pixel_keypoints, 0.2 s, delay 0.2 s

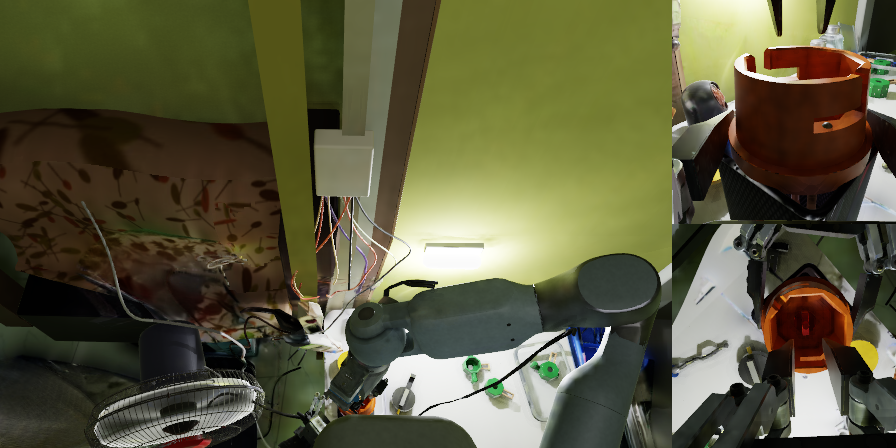R 47 340 1107, -5 56 83, -79 -53 31, 21. L 47 370 1159, 75 -52 40, 65 66 -37, 82. Camera 1300, 0 -49 -87

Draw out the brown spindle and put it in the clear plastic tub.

R528727523528763523515747521 L479817500532777507512743493
